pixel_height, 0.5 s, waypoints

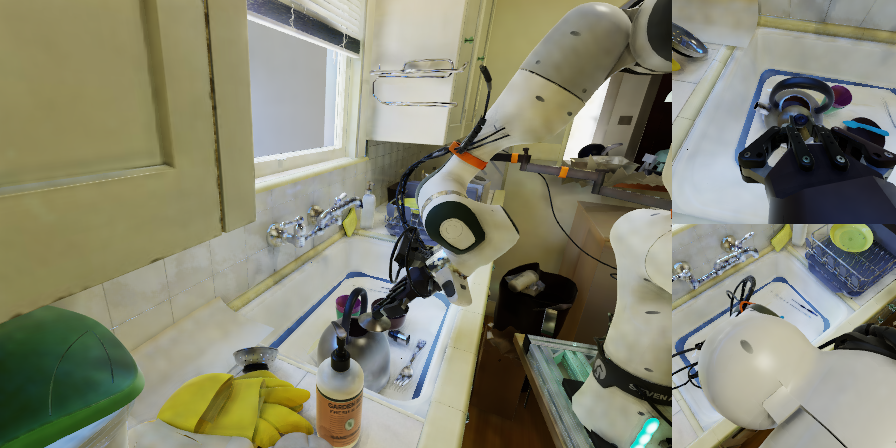R 115 442 654, -64 74 21, 31 -1 95, 27. Camera 636, 1 33 94, 100 -3 0

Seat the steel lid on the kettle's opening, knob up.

R364310182499500500473
